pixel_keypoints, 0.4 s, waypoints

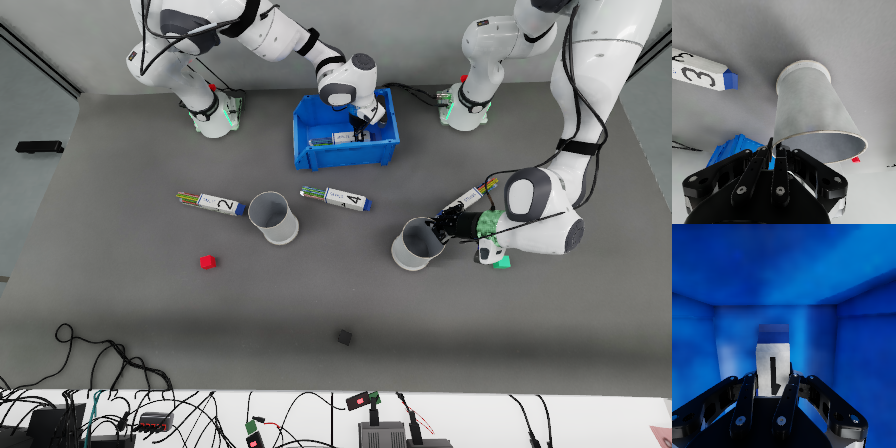R 87 -342 1094, 3 34 94, 7 94 -34, 42. L 288 -6 823, -49 -8 87, -58 78 -25, 10. Camera 941, -4 -34 -94

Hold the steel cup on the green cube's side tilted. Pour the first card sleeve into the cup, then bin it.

R523332464520362462521369474 L631488442592494453596485452
